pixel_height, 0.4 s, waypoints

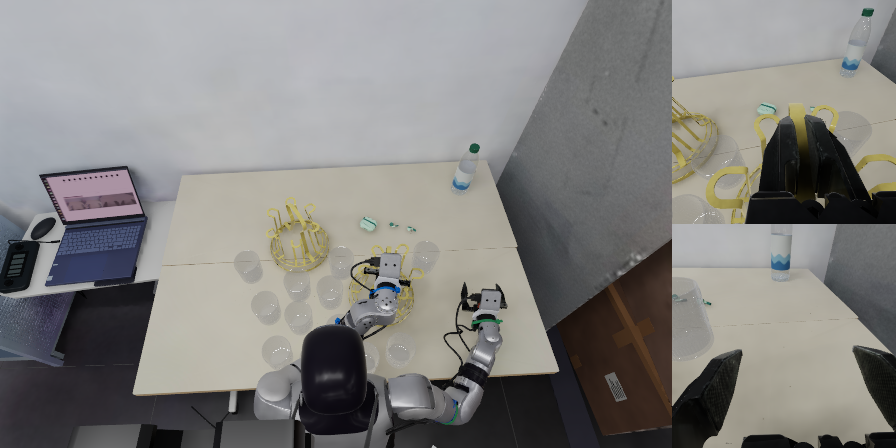R 392 1038 460, 12 21 97, 99 -7 -11, 82. L 113 885 479, 14 28 95, 99 3 -15, 6. Camera 1128, -2 83 55, 100 3 0

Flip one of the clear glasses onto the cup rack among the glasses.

R480286089500500500500 L390259235502502498494
